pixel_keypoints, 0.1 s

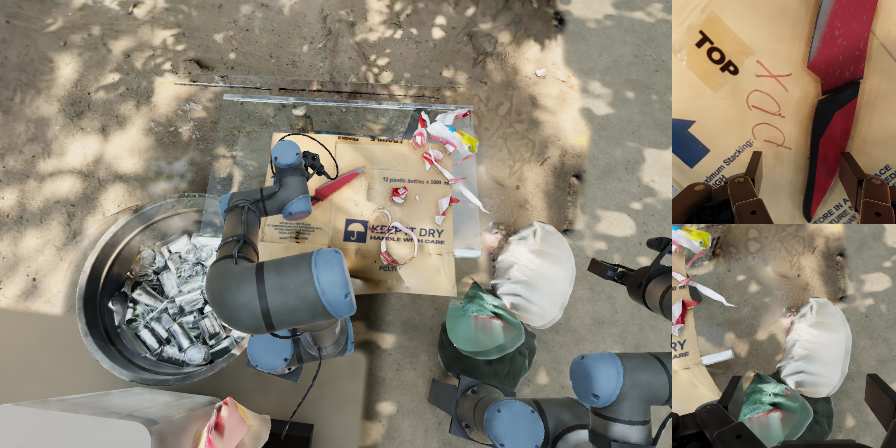R 589 94 843, 15 -15 98, 96 28 -11, 87. L -126 -85 1283, 0 29 96, 67 71 -21, 58. Camera 1246, 0 -29 -96

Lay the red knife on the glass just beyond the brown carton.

L470442502479477501466450502
